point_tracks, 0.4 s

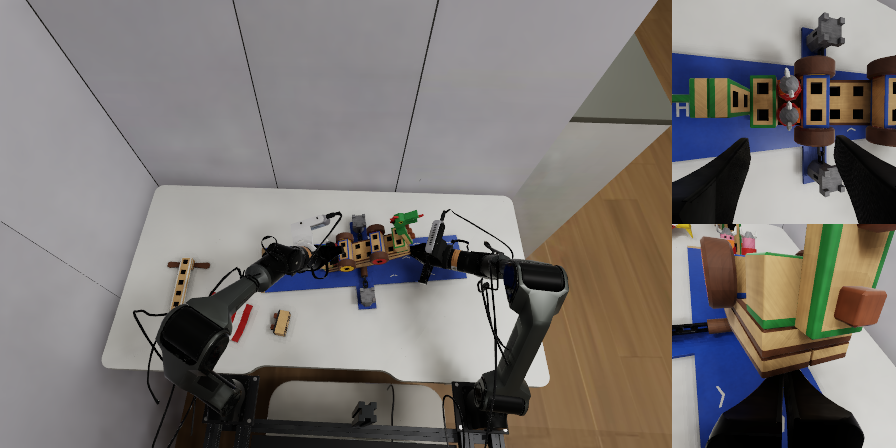R 200 75 1102, -83 -14 54, 32 -92 24, 0. L -33 88 1029, 35 7 93, 91 -28 -32, 67. Camera 1089, 0 -48 -88
0: (447.6, 258.2, 1.037)
1: (405.2, 253.5, 1.100)
2: (407.1, 247.0, 1.105)
10: (304.2, 257.8, 0.917)
11: (338.4, 253.1, 1.015)
12: (309.2, 261.2, 1.043)

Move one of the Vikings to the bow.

0: (447.6, 258.2, 1.037)
1: (405.3, 253.5, 1.100)
2: (407.2, 247.0, 1.105)
10: (305.1, 257.5, 0.919)
11: (338.9, 252.7, 1.017)
12: (309.9, 260.3, 1.045)
